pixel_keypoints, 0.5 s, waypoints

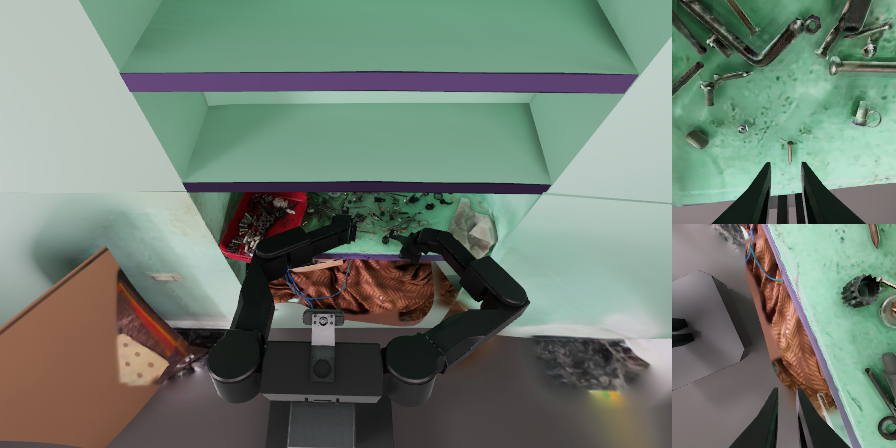R 248 118 1343, -33 39 86, 41 -76 50, 13. L 26 69 1426, 1 44 90, 99 11 -7, 22. Camera 1258, 0 -54 -84

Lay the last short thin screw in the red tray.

R586531496566553495570539499 L507505498514526498500523499
